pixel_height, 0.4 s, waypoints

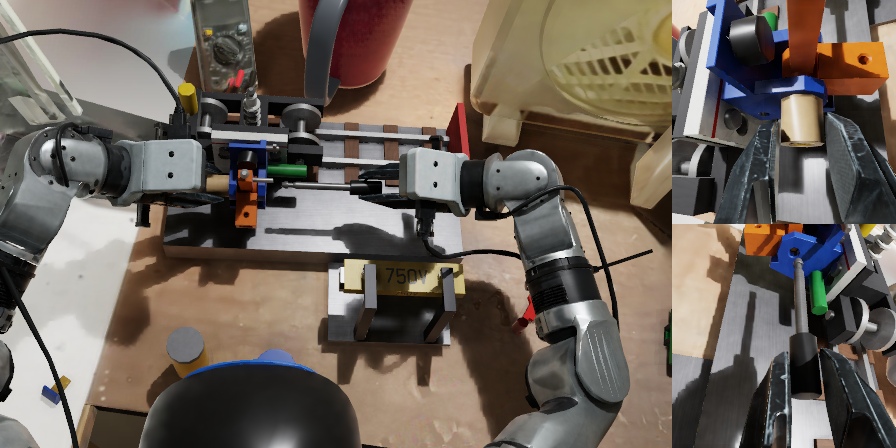R 89 612 369, -87 45 19, 0 -40 92, 16. L -78 622 369, 76 60 26, 2 38 -93, 22. Camera 716, 8 88 47, 100 -9 0

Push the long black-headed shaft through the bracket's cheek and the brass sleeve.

R357190097500500500484 L213185095500500500478
